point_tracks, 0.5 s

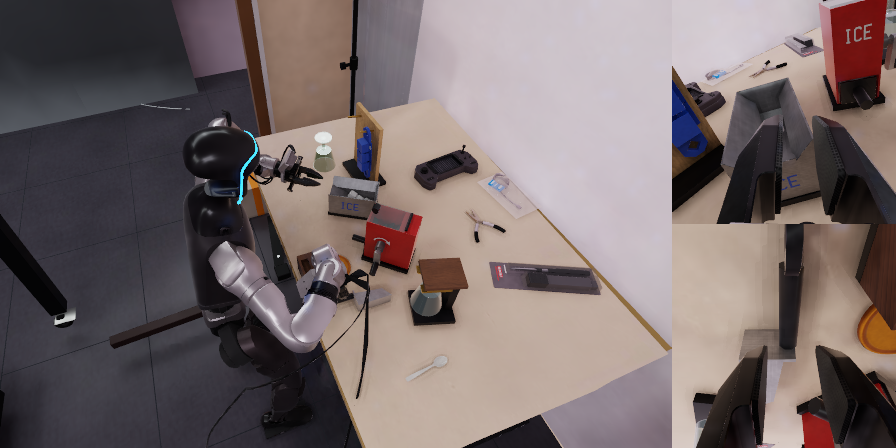R 15 169 1035, 24 56 80, -33 -72 61, 31. L -52 -128 1188, 95 28 -16, -32 87 -38, 19. Camera 965, 0 -64 -77
0: (330.3, 268.5, 0.939)
1: (345.5, 299.0, 1.019)
2: (338.7, 282.6, 1.050)
10: (280.0, 169.5, 1.207)
11: (315.7, 185.8, 1.181)
12: (320.3, 174.8, 1.195)

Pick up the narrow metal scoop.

0: (334.3, 274.7, 0.963)
1: (348.6, 303.9, 1.044)
2: (342.0, 288.0, 1.074)
10: (279.9, 169.6, 1.207)
11: (315.7, 185.7, 1.181)
12: (320.2, 174.8, 1.195)
